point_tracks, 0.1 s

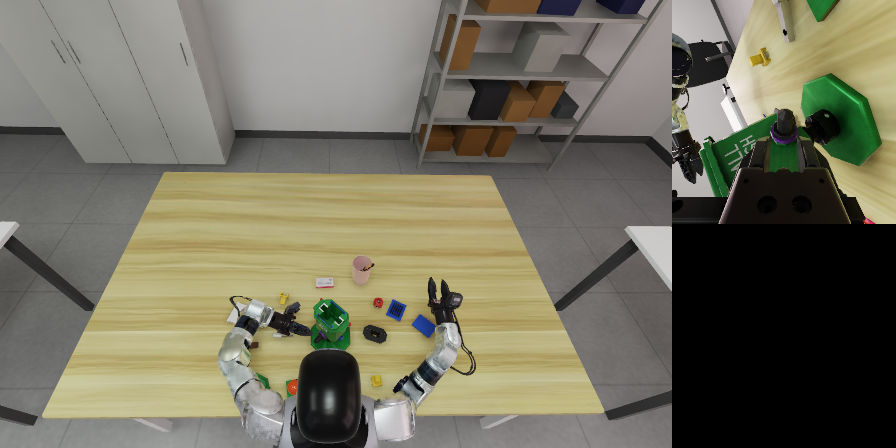R 307 176 983, 0 -82 58, -93 -22 -30, 37. L -87 345 1024, 85 45 29, -43 25 87, 23. Camera 1116, 3 -65 -76
0: (444.8, 321.1, 0.914)
1: (444.9, 283.5, 0.991)
2: (429.3, 280.5, 0.974)
10: (274.1, 319.4, 0.989)
11: (306.0, 332.9, 1.042)
12: (310.8, 333.5, 1.005)

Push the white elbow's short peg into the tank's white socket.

0: (444.8, 321.1, 0.914)
1: (444.8, 283.4, 0.991)
2: (429.4, 280.4, 0.975)
10: (273.3, 313.9, 0.982)
11: (298.1, 328.6, 1.057)
12: (304.8, 331.9, 1.024)
